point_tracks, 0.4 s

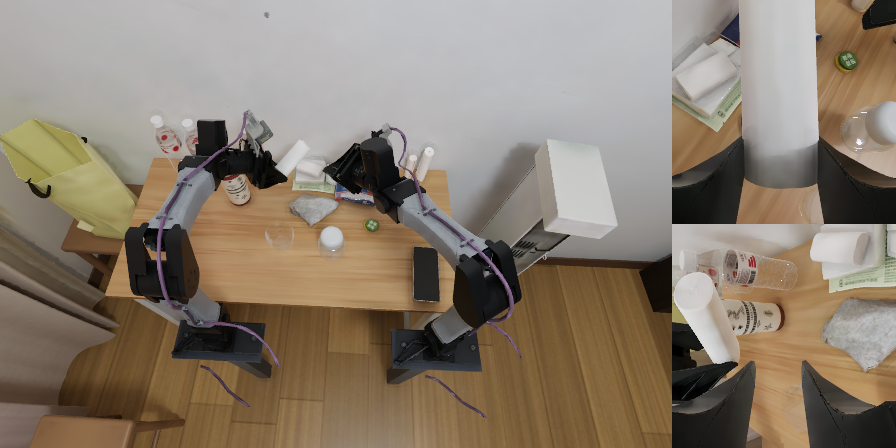R -9 -133 925, -50 -43 75, 62 42 66, 33. L -148 -137 946, 83 -15 54, 49 66 -57, 47. Camera 977, 1 -47 -88
0: (358.2, 188.7, 0.835)
1: (325.8, 166.5, 0.908)
2: (338.8, 177.3, 0.943)
10: (234.6, 175.1, 0.882)
11: (284.7, 179.4, 0.927)
12: (274.6, 164.5, 0.965)

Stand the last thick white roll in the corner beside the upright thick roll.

0: (356.1, 186.7, 0.824)
1: (322.7, 163.6, 0.893)
2: (335.8, 174.2, 0.929)
10: (250.5, 185.6, 0.910)
11: (296.7, 186.5, 0.957)
12: (293.9, 182.0, 0.972)
